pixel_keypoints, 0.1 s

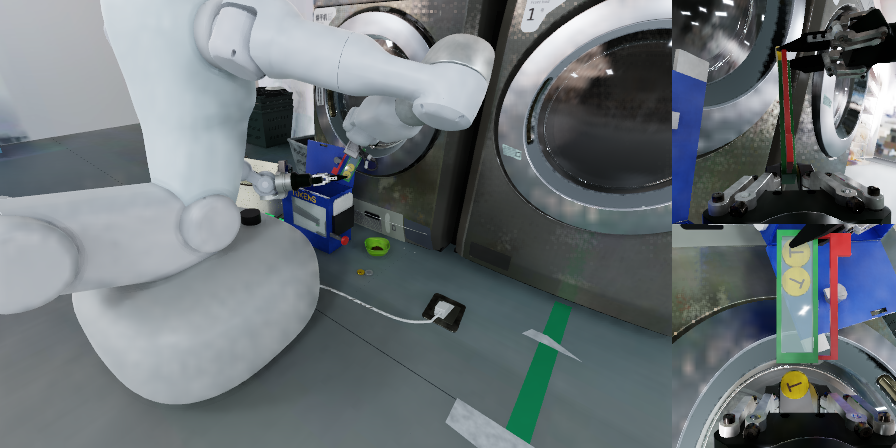R 98 -280 1108, 9 -12 99, -88 -47 3, 27. L 31 -165 1152, 98 -6 -17, -15 24 -96, 13. Camera 728, 0 -87 -49

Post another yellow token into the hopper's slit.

R522383503530388501521381501 L476434500508431506509429495
